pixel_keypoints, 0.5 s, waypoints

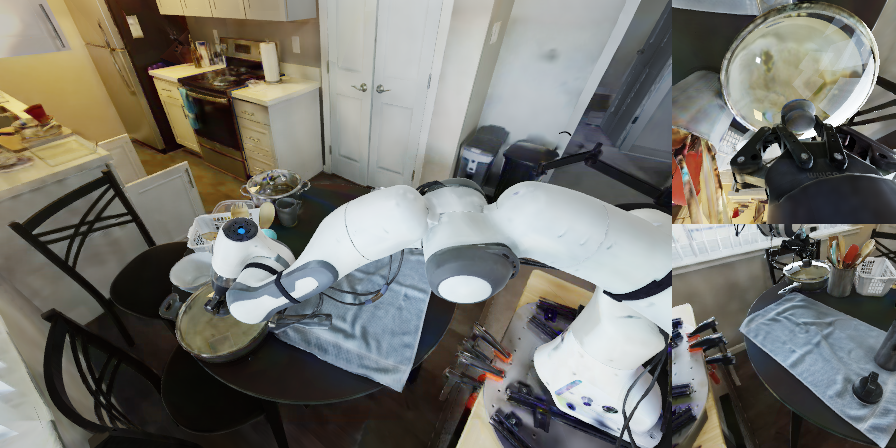R -323 223 831, -37 63 69, -34 59 -73, 51. Camera 824, -2 -77 -63

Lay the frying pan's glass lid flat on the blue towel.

R390576461388602449381615483
